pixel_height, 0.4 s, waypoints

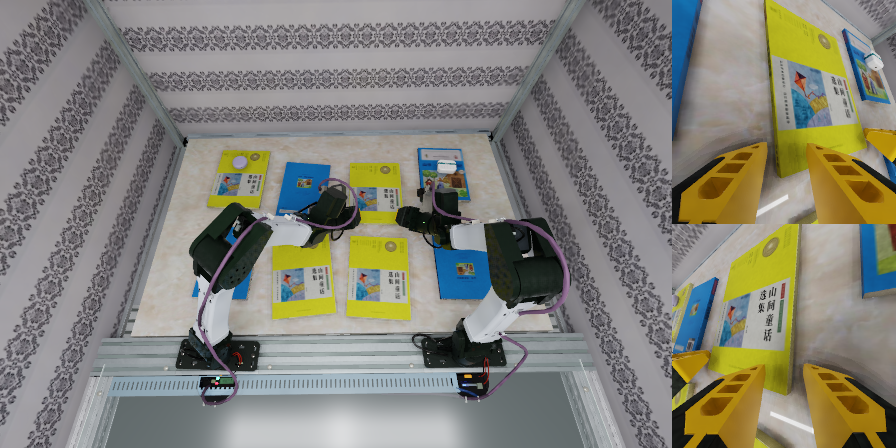R 203 824 491, -42 67 61, 87 49 6, 38. L 30 825 498, 47 66 59, 87 -47 -15, 38. Camera 848, -1 87 49, 100 1 0

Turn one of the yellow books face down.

R403219017496500499499 L350222000493500505499
